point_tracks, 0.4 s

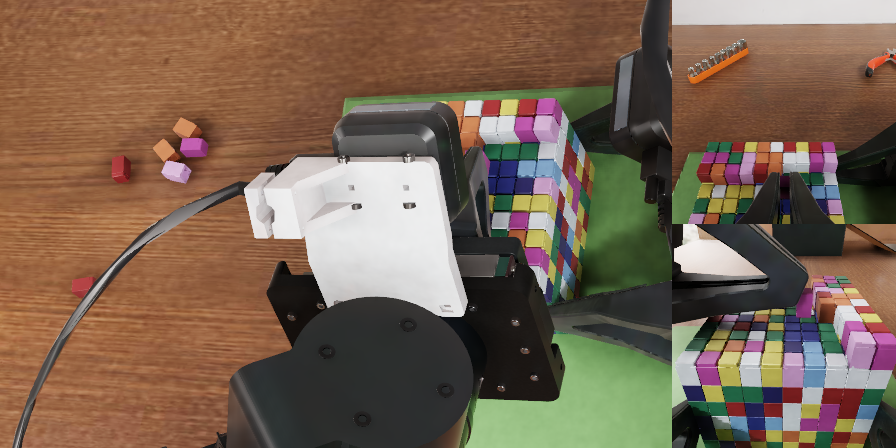R 105 1 757, -86 7 51, 16 -91 39, 81. L 53 -19 724, 26 -74 62, 92 -1 -39, 6. Camera 698, -37 -41 -83
0: (864.7, 206.6, 0.697)
1: (568.6, 336.2, 0.738)
2: (593.2, 122.3, 0.777)
10: (393.7, 412.9, 0.649)
11: (495.3, 176.7, 0.718)
12: (434.6, 177.8, 0.729)

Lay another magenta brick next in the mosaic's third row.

0: (864.7, 206.8, 0.697)
1: (568.9, 333.9, 0.738)
2: (593.0, 124.6, 0.776)
10: (402.2, 401.9, 0.647)
11: (500.8, 166.3, 0.717)
12: (446.6, 167.1, 0.727)
